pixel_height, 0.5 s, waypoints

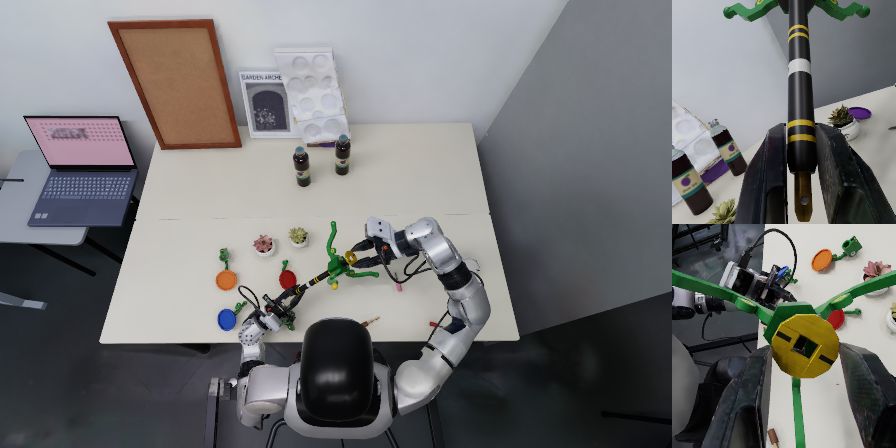R 49 752 284, -86 50 -13, 0 25 97, 37. L -93 891 244, 76 -35 55, 65 47 -60, 15. Camera 1030, 0 90 44, 100 -1 0

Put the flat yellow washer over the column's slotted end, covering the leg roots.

R354258277504493501463 L299290139500500500485
